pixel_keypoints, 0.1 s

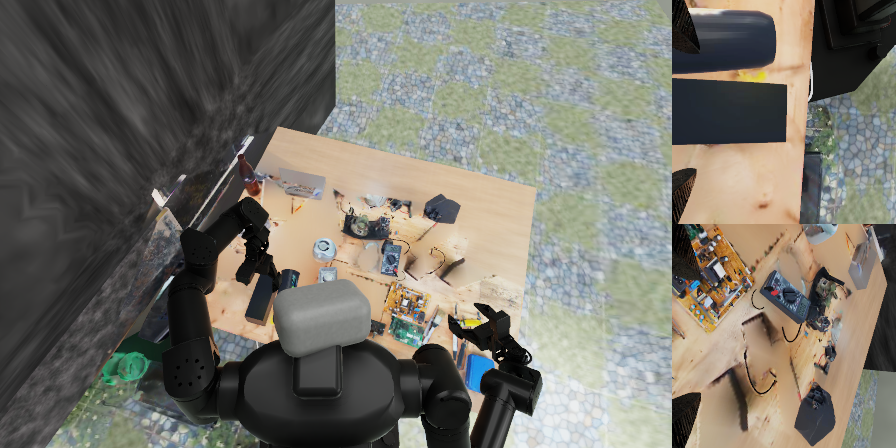R 412 279 1226, -31 -39 87, 92 -34 17, 92. L -271 236 1320, -11 77 63, -97 -22 11, 92. Camera 1394, 0 -46 -89

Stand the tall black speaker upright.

L424570511411598510438610511
